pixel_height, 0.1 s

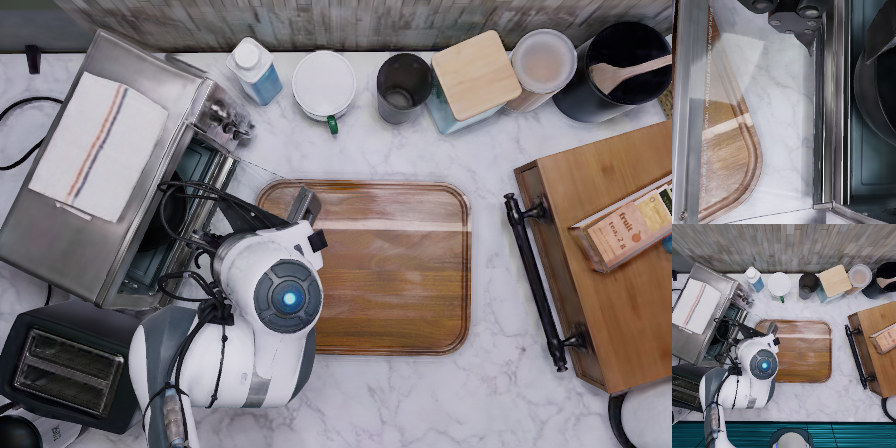R -186 892 5, -37 91 18, -83 -41 39, 33. Camera 1058, 0 100 4, 100 0 0

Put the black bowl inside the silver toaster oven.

R219243167500500499499
